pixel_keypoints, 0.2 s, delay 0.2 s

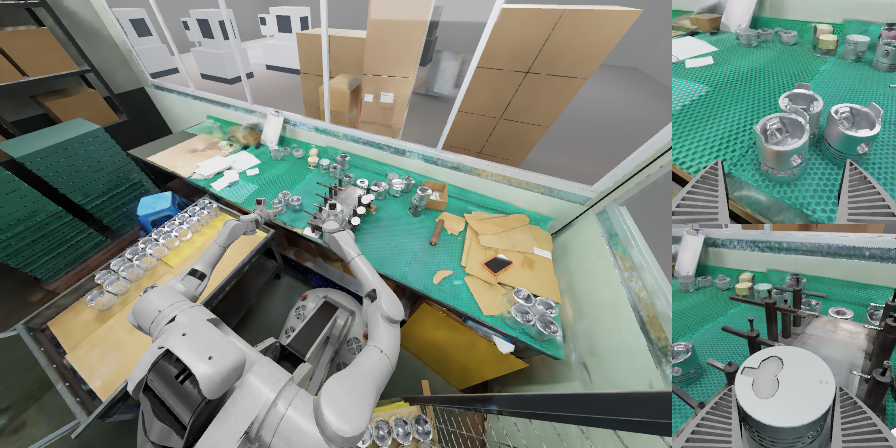R -13 -69 1090, 2 -33 94, 100 2 -2, 91. L -389 -93 1228, 3 -28 96, 100 2 -2, 112. Camera 1157, 0 -65 -76

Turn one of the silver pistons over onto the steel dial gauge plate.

R497492503492482502505482502 L430484500449478500426477500
